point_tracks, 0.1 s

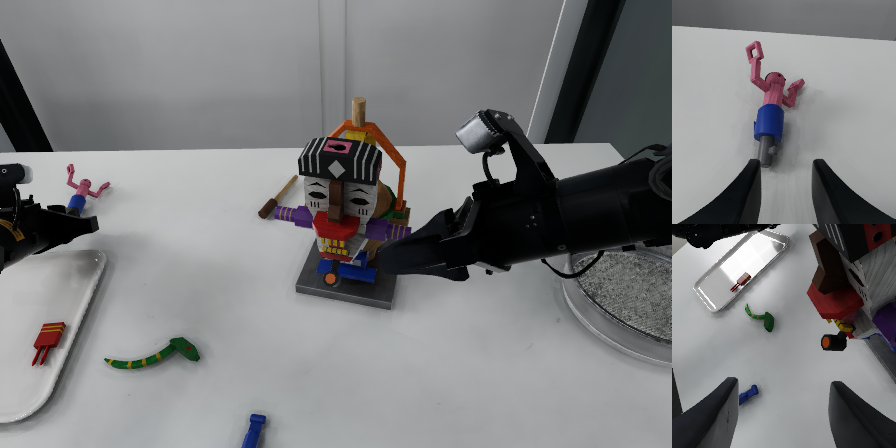R 66 24 413, -81 25 53, 52 -13 84, 47. L -409 -11 685, -4 -24 97, 100 -8 2, 28. Camera 470, -1 -76 -65
0: (550.6, 216.2, 0.349)
1: (393.7, 257.6, 0.384)
2: (422.7, 244.3, 0.441)
10: (8.4, 238.6, 0.569)
11: (77.5, 215.4, 0.686)
12: (45.1, 218.1, 0.685)

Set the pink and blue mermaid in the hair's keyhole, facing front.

0: (550.8, 216.5, 0.349)
1: (393.8, 257.9, 0.384)
2: (423.0, 244.5, 0.441)
10: (5.2, 240.1, 0.577)
11: (73.9, 211.1, 0.691)
12: (41.0, 212.4, 0.690)
